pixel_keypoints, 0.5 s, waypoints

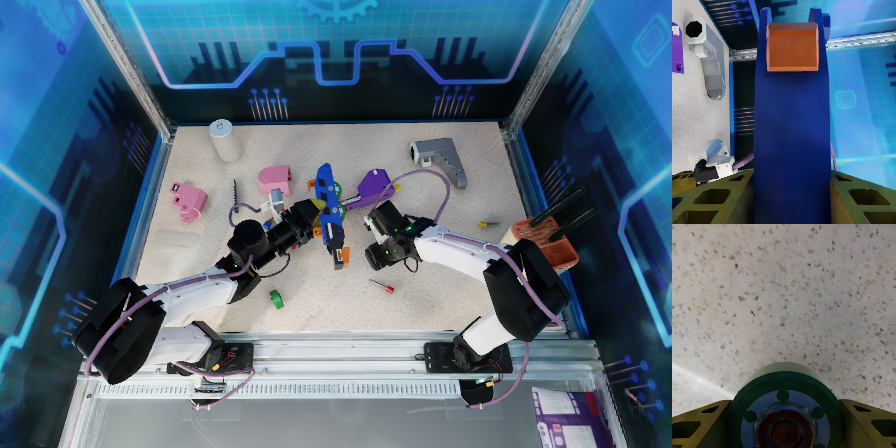R 125 78 993, -15 20 97, 87 -44 22, 50. L -33 -34 841, 77 -57 29, 3 -42 -91, 33. Camera 951, -2 -49 -87

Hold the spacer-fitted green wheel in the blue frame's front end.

R557514526536533524553519521 L442524500485471507486483493
